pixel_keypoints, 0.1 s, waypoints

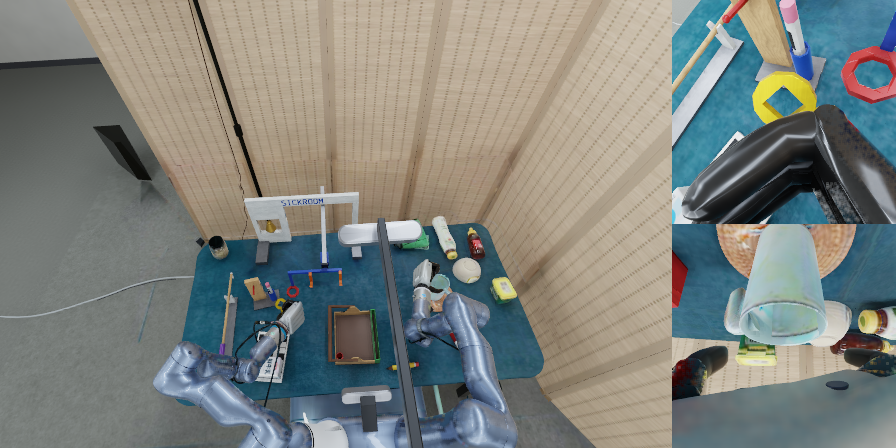R 384 212 1216, 68 33 65, -21 -76 61, 87, tips -10 75 135, -22 148 146, -25 79 89, -39 79 74, -58 82 68. L -195 329 1177, -49 16 86, 80 -31 51, 13, tips 2 99 115, 24 111 141, 24 77 86, 39 75 74, 56 75 66. Camera 1249, -3 -62 -79

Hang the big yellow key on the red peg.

R584571500605603497593563503t500501500i500499500 L454638508444627503439631509t500500500
